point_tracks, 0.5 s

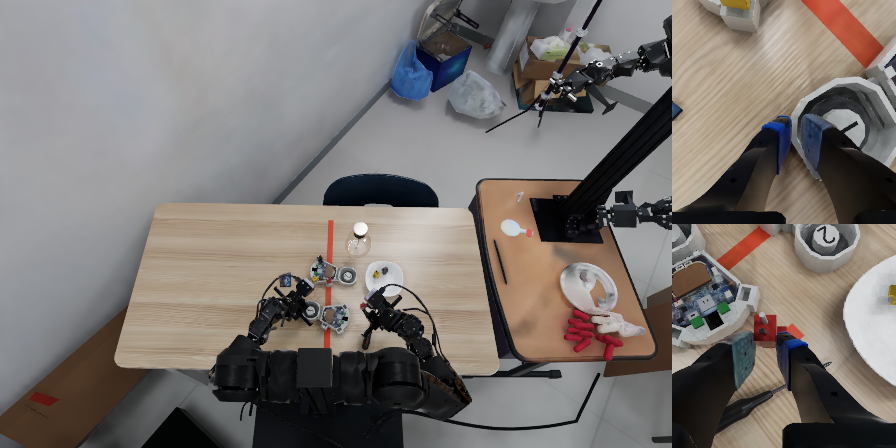R 93 260 1243, -53 -11 84, 71 -61 36, 12. L -102 260 1308, 38 8 92, 71 62 -34, 7. Camera 1291, 1 -49 -87
0: (390.5, 319.5, 1.142)
1: (362.2, 310.9, 1.237)
2: (369.2, 303.8, 1.249)
10: (286.9, 307.0, 1.198)
11: (307.6, 305.9, 1.304)
12: (302.1, 300.3, 1.313)

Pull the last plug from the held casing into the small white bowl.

0: (404.6, 308.8, 1.151)
1: (379.3, 296.8, 1.253)
2: (384.1, 293.2, 1.259)
10: (286.9, 307.6, 1.198)
11: (306.6, 305.9, 1.306)
12: (302.5, 301.7, 1.312)
